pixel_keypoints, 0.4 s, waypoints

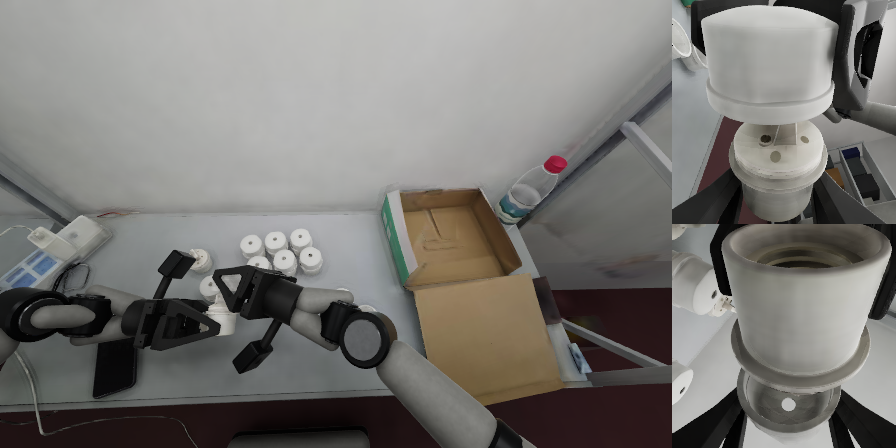R -171 87 437, -89 -25 38, -32 -26 -91, 47. L -181 159 416, 99 9 -6, -4 -26 -96, 39. Camera 579, 3 -54 -84

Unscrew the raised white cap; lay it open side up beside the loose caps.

R481639479423595447418586549 L274645457358644587362638494
